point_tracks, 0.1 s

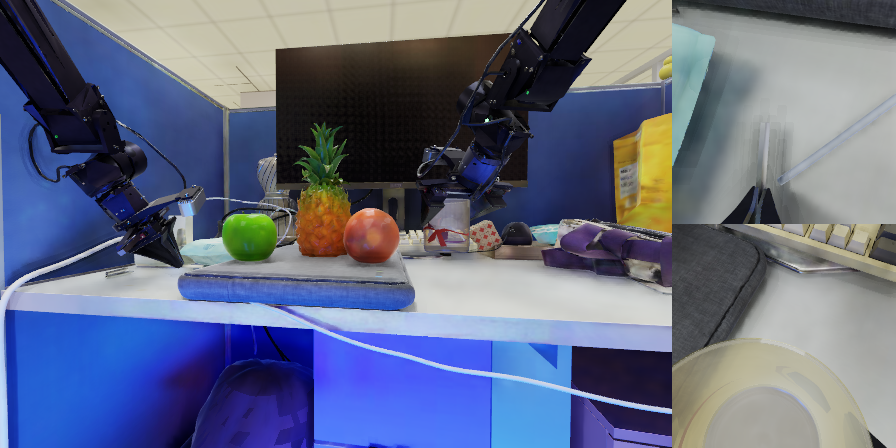R 193 -9 542, -21 68 71, 96 1 27, 76. L -269 61 520, 47 78 41, 17 37 -91, 4. Camera 99, 0 -100 -2
0: (482.3, 163.2, 0.457)
1: (421.1, 218.5, 0.529)
2: (468.5, 219.3, 0.555)
10: (123.1, 202.9, 0.470)
11: (174.6, 263.9, 0.509)
12: (178.8, 257.1, 0.530)

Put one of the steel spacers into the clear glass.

0: (487.0, 153.3, 0.424)
1: (424.3, 211.9, 0.500)
2: (465.7, 212.3, 0.523)
10: (124.2, 193.1, 0.472)
11: (178.5, 252.1, 0.515)
12: (181.9, 246.5, 0.533)
